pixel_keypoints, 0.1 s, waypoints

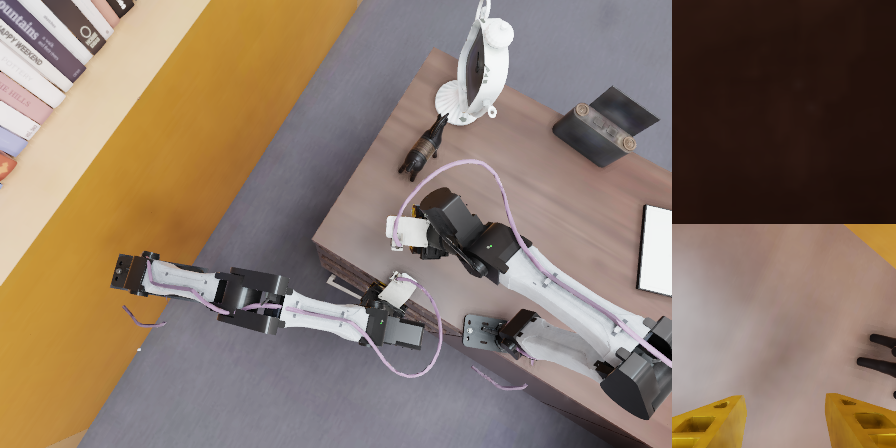R 166 5 871, -34 -15 93, 5 -99 -14, 40. L 125 177 1021, 26 -22 94, 80 59 -9, 43. Camera 958, 0 -22 -98

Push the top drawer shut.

R612519500578526501580480499 L538649483561627482537601483
